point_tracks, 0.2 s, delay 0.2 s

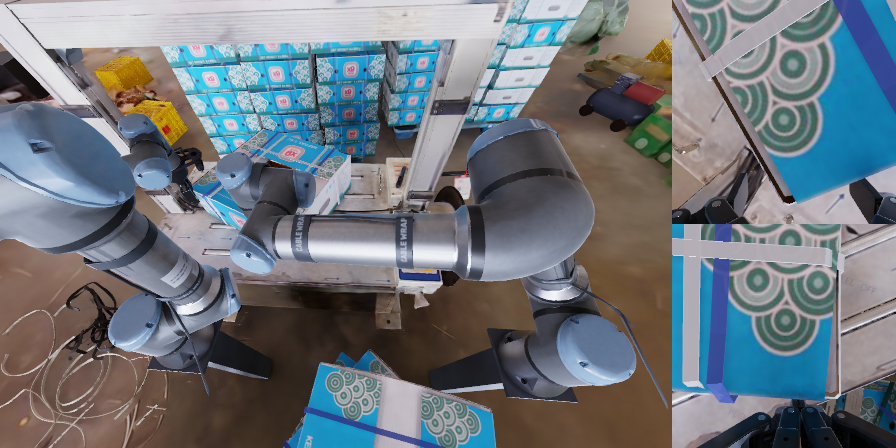R -175 49 737, 9 52 85, 90 32 -29, 0. L -528 -112 880, -6 45 89, 53 77 -35, 88. Camera 757, -4 -60 -80
0: (266.4, 219.1, 0.635)
1: (276.8, 238.8, 0.740)
2: (282.2, 241.0, 0.734)
10: (176.1, 173.2, 0.773)
11: (198.2, 204.7, 0.862)
12: (188.8, 183.6, 0.899)

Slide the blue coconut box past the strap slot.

0: (269.5, 221.8, 0.637)
1: (279.4, 241.1, 0.742)
2: (284.8, 243.3, 0.736)
10: (181.2, 173.7, 0.785)
11: (202.5, 204.8, 0.873)
12: (193.1, 184.0, 0.911)
